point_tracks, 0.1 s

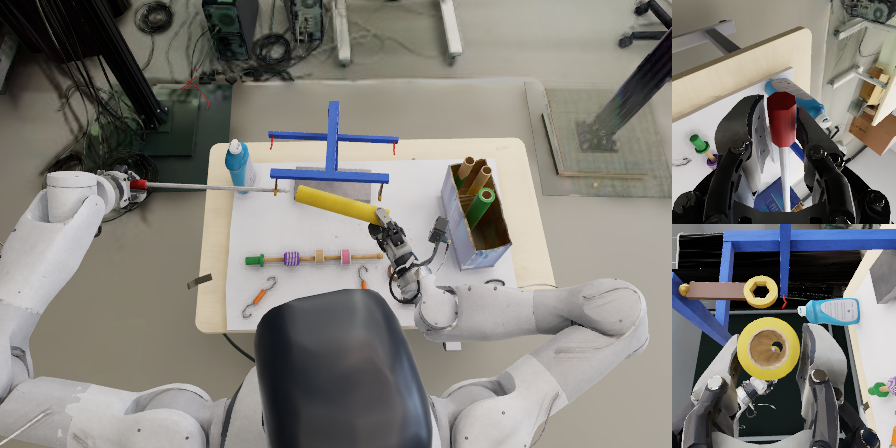R 96 -17 1044, -42 -83 37, 0 40 91, 43. L -460 -91 1063, 2 -21 98, 4 -98 -21, 21. Camera 1213, 1 -40 -92
0: (404.3, 262.1, 1.000)
1: (380.0, 210.1, 1.015)
2: (377.6, 222.0, 1.073)
10: (108.5, 191.7, 0.945)
11: (134.3, 175.2, 1.058)
12: (135.2, 192.9, 1.067)

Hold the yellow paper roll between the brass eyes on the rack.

0: (400.1, 259.2, 0.997)
1: (374.9, 211.3, 1.031)
2: (374.2, 215.0, 1.050)
10: (108.5, 191.7, 0.945)
11: (134.4, 176.4, 1.059)
12: (135.2, 191.7, 1.066)
